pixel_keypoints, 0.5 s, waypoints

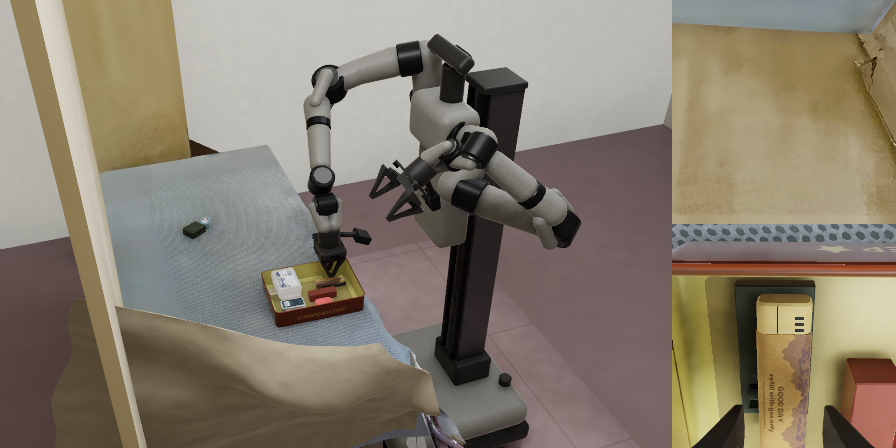R -16 122 1912, 1 83 56, 29 54 -79, 29. L 104 -42 1612, -74 66 13, 36 56 -75, 89. Camera 1233, 0 -83 -56

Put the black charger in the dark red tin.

R491490485486531497497565474 L587418500556491502538454498
